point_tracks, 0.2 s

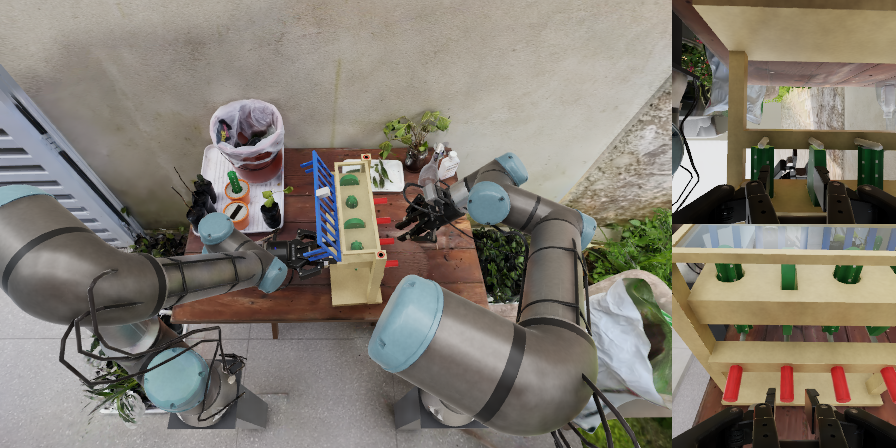R 172 21 983, -64 44 63, -7 -85 52, 31. L -6 72 975, 100 -5 7, -8 -85 52, 45. Camera 1036, 0 -52 -85
0: (439.9, 210.6, 0.908)
1: (403.8, 240.5, 0.970)
2: (400.6, 223.7, 0.997)
10: (286.8, 254.8, 0.966)
11: (332.7, 241.1, 0.991)
12: (334.7, 263.4, 0.958)

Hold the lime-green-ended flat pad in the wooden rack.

0: (439.8, 210.6, 0.908)
1: (403.8, 240.4, 0.970)
2: (400.6, 223.7, 0.997)
10: (279.8, 247.6, 0.996)
11: (324.1, 232.3, 1.006)
12: (325.8, 251.1, 0.977)
